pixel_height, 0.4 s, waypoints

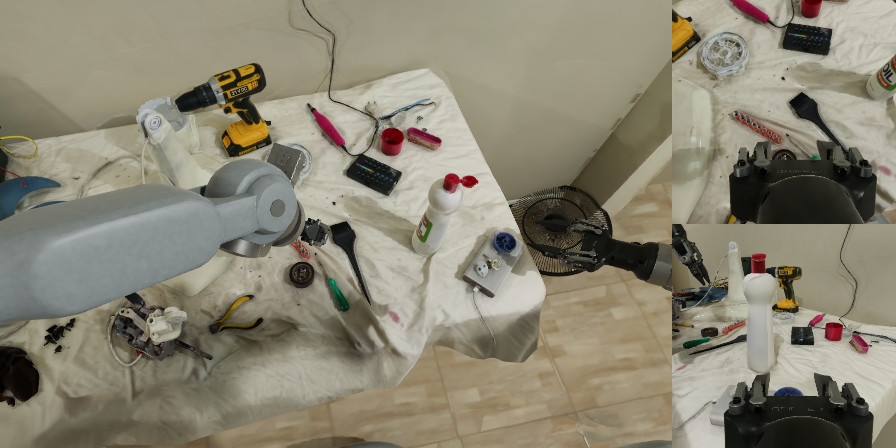R 394 744 416, -85 27 45, 47 0 88, 54. L -53 670 379, 15 91 40, 94 0 -35, 56. Camera 846, 0 86 51, 100 0 0

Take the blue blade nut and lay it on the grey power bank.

R543235108499500499501 L306231176500500500501
